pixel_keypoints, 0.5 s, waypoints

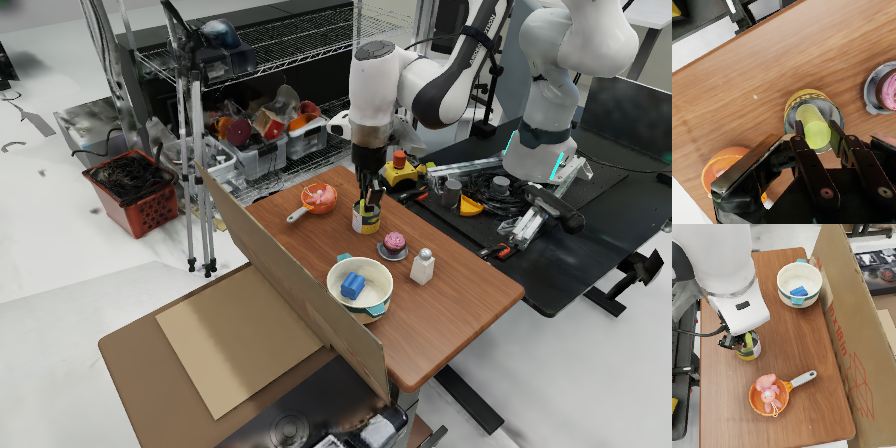R 71 -49 949, 1 74 68, 22 66 -72, 30. Camera 655, 0 -75 -66

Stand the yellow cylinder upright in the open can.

R534401503531464490533473512
